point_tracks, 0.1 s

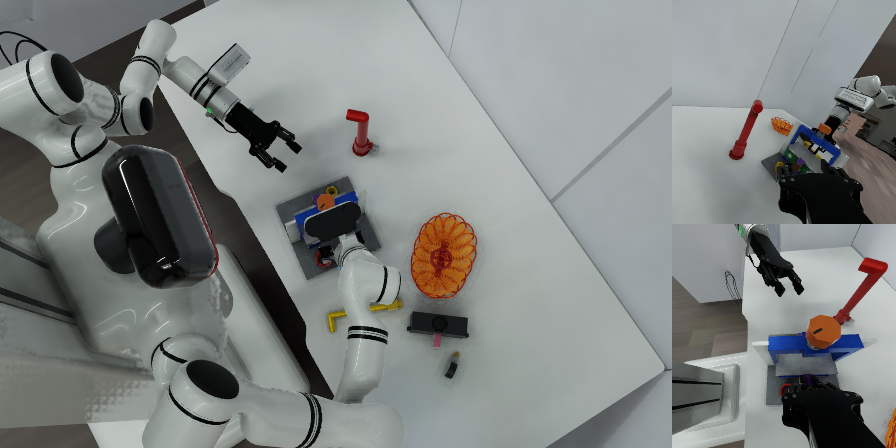R 1 30 1307, -18 -18 97, 92 -38 10, 16. L -97 -135 1305, 77 62 12, -44 66 -61, 55. Camera 1347, -1 -27 -96
0: (348.4, 252.7, 1.191)
1: (328.0, 242.8, 1.306)
2: (344.6, 235.8, 1.309)
10: (238.4, 116.5, 1.291)
11: (277.3, 167.1, 1.283)
12: (295.6, 144.4, 1.328)

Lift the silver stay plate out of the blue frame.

0: (342.4, 254.6, 1.183)
1: (331.7, 240.7, 1.300)
2: (341.0, 236.5, 1.300)
10: (240.7, 114.3, 1.285)
11: (277.5, 167.7, 1.285)
12: (296.7, 144.2, 1.327)
